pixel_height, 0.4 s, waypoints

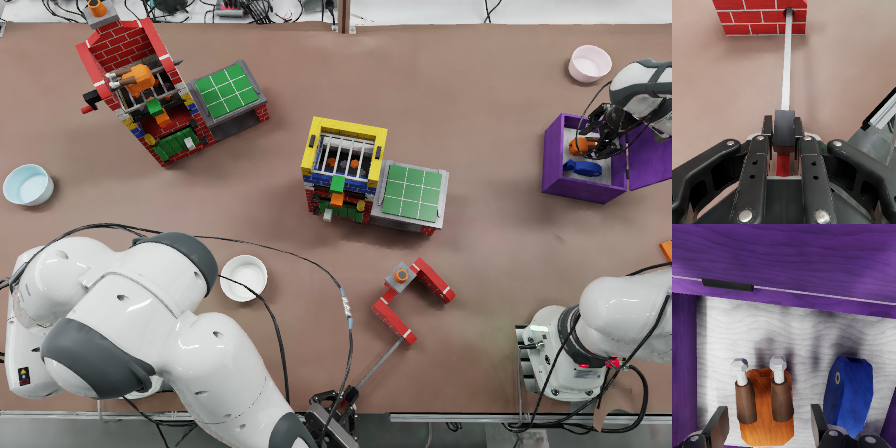R 692 981 569, -17 99 -2, -4 -2 -100, 68. L 35 1022 -75, 51 63 58, 73 4 -68, 19. Camera 1063, 0 95 32, 100 0 0

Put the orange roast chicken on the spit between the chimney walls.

R579147065502500499499 L350396041500500500481
